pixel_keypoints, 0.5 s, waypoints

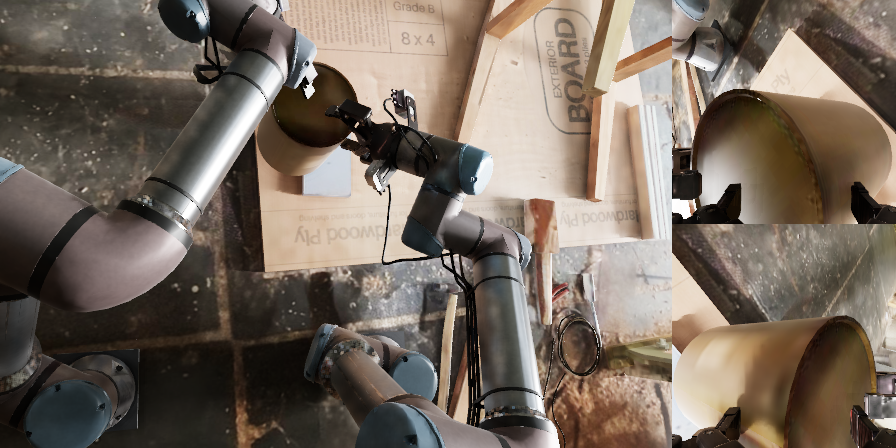R 0 -195 939, -74 -36 56, -32 -55 -77, 88. L -86 -265 929, 27 52 81, -76 -40 51, 88. Camera 1136, 28 -14 -95

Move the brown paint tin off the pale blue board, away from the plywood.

R527373485489377486470319485 L413219484421287484457306486
